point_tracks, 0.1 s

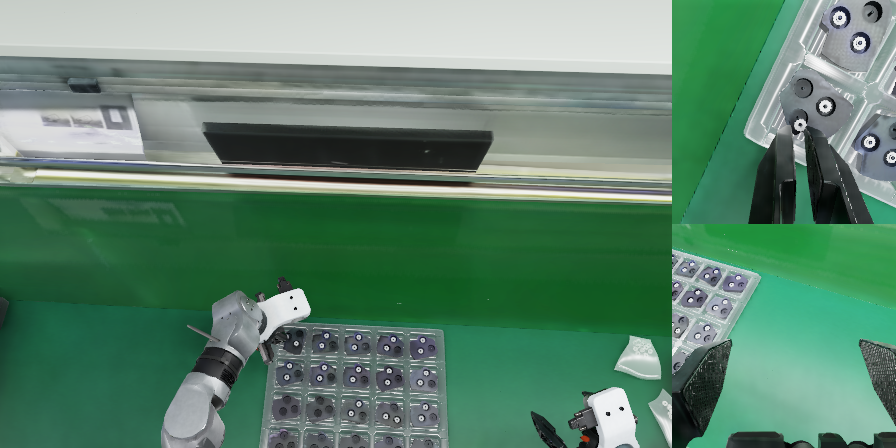R 321 261 836, -31 -34 88, 94 -26 23, 82. L -91 196 1029, 34 36 87, 39 79 -48, 6. Camera 1013, -1 -50 -87
0: (624.9, 467.5, 0.729)
1: (530.8, 419.5, 0.824)
2: (591.7, 395.9, 0.848)
10: (252.5, 321.2, 0.925)
11: (286.9, 342.5, 1.023)
12: (281.7, 329.4, 1.035)

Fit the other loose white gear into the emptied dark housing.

0: (625.0, 467.5, 0.729)
1: (531.0, 419.5, 0.824)
2: (591.9, 395.9, 0.847)
10: (253.3, 320.2, 0.923)
11: (287.9, 339.6, 1.022)
12: (283.7, 328.6, 1.033)
